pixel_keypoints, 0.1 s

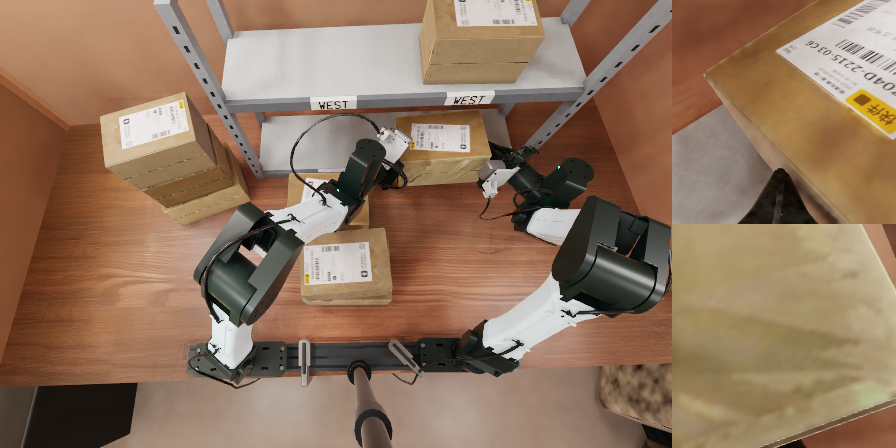R 348 -183 724, -55 -76 35, 23 -54 -81, 0. L 134 -173 739, 55 -58 60, 76 64 -9, 0. Camera 786, -4 -33 -94

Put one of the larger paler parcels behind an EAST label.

R682420542643374546647364547 L539403528566370519559363519
